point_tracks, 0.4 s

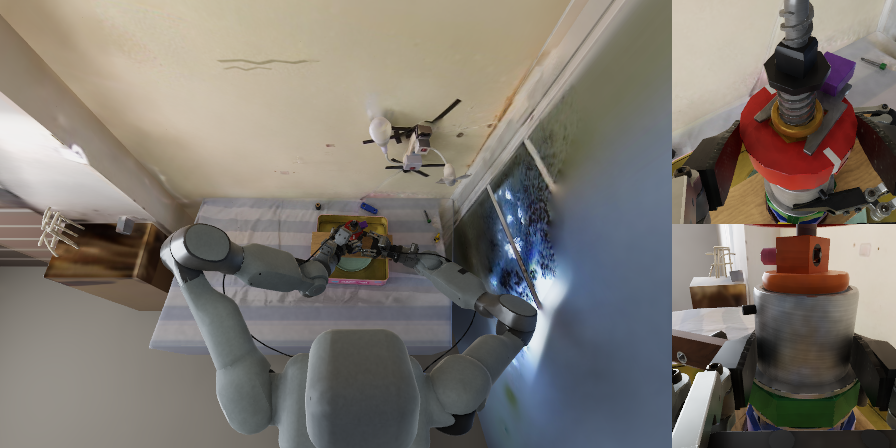R 61 53 1242, -93 -32 17, 36 -85 39, 56. L 62 22 1170, 44 -43 79, 86 46 -22, 68. Camera 1293, -1 -43 -90
0: (382.1, 248.4, 1.221)
1: (348.5, 246.7, 1.227)
2: (355.3, 229.5, 1.257)
10: (338.9, 246.4, 1.075)
11: (364.1, 235.8, 1.160)
12: (342.8, 224.3, 1.179)

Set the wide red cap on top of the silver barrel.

0: (382.1, 248.4, 1.221)
1: (349.1, 245.1, 1.230)
2: (354.7, 231.0, 1.254)
10: (339.1, 247.6, 1.086)
11: (362.1, 236.0, 1.173)
12: (344.7, 226.6, 1.189)
